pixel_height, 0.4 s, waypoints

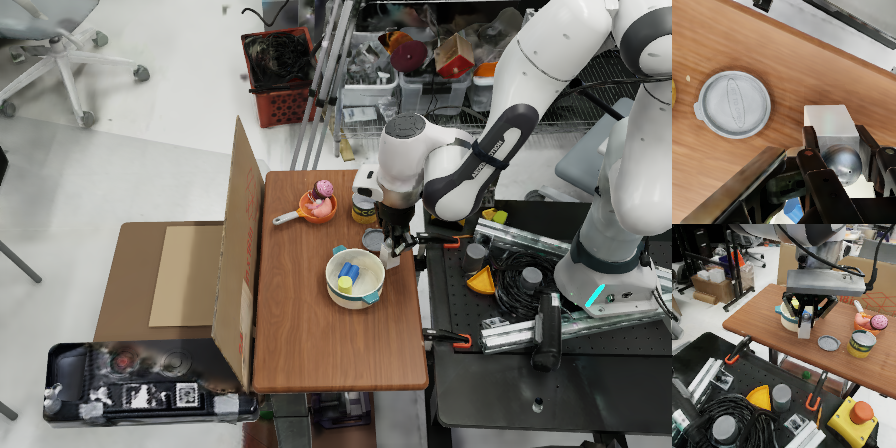R 120 1109 863, 0 100 0, 44 0 -90, 30. Camera 1188, 0 77 64, 100 0 0

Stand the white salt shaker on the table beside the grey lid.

R391254051500500500470
